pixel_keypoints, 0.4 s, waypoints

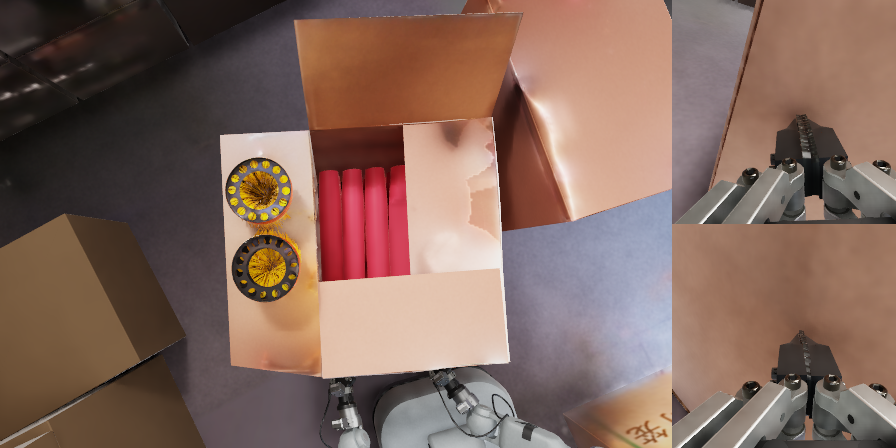R 311 438 1343, -53 -72 44, 69 -67 -26, 0. L 5 455 1333, -18 -88 44, 86 -36 -37, 0. Camera 1794, 0 -8 -100

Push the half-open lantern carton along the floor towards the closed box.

R609729499585687499590682499 L507746502504692502499694502
